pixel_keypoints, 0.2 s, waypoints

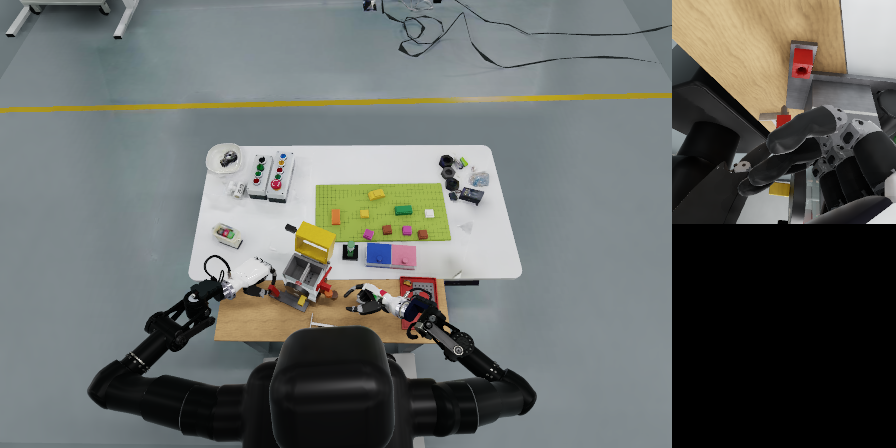R 33 236 1054, -99 0 -10, -8 -60 79, 40, tips -72 108 181, -80 176 201, -69 120 145, -87 120 134, -108 124 126. L -203 204 1096, 57 63 53, 38 -78 50, 15, tips -1 145 169, 5 186 182, 17 143 132, 32 153 122, 53 161 116. Camera 1193, 0 -45 -89

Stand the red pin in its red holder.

R549615500512630496510603503t500501500i500500500 L412564488438586501433597508i500500500r500500500
